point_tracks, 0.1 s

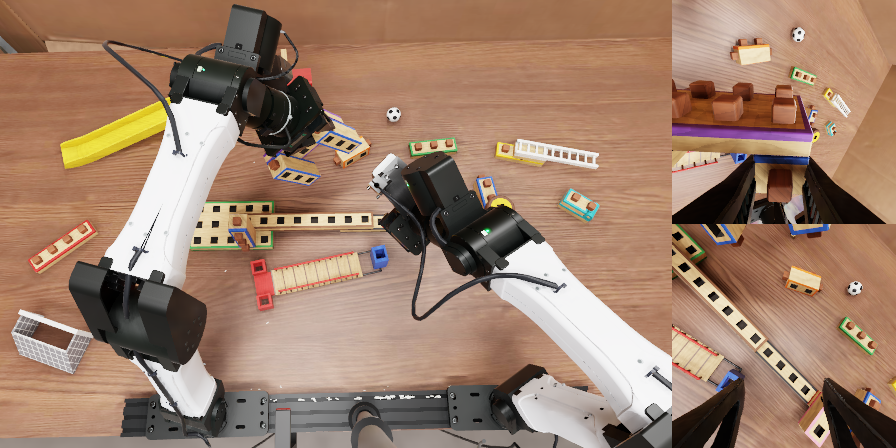R 106 -29 755, -24 -21 95, 69 -73 1, 53. L -24 -142 716, 55 5 83, 72 -53 -44, 31. Camera 872, -1 -34 -94
0: (435.5, 221.3, 0.642)
1: (386.8, 222.2, 0.755)
2: (418.0, 189.1, 0.756)
10: (267.5, 110.2, 0.616)
11: (332.6, 119.5, 0.705)
12: (308.7, 140.6, 0.727)

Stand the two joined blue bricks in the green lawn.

0: (436.3, 220.6, 0.642)
1: (383.2, 224.6, 0.751)
2: (414.3, 191.6, 0.758)
10: (232.1, 124.1, 0.623)
11: (274.9, 143.2, 0.736)
12: (263.3, 146.7, 0.740)
